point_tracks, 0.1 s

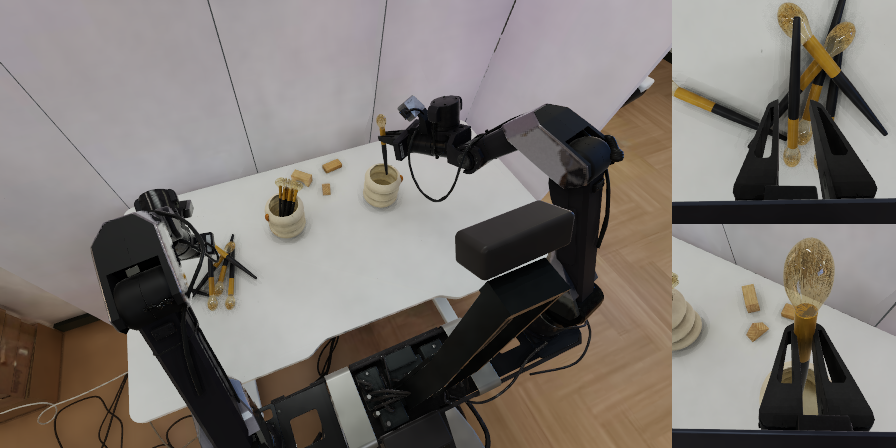R 122 -221 834, -73 -27 62, 62 -65 44, 13. L -328 69 791, -8 23 97, 98 -17 12, 25. Camera 802, 0 -55 -83
0: (427.0, 142.2, 0.759)
1: (380.6, 140.0, 0.826)
2: (387.7, 133.1, 0.841)
10: (180.3, 244.1, 0.675)
11: (208.9, 251.1, 0.794)
12: (189.8, 254.4, 0.789)

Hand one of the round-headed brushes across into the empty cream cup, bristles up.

0: (422.9, 152.6, 0.785)
1: (380.0, 150.4, 0.859)
2: (384.3, 146.2, 0.868)
10: (186.4, 238.9, 0.706)
11: (214.0, 252.7, 0.820)
12: (195.2, 255.9, 0.815)
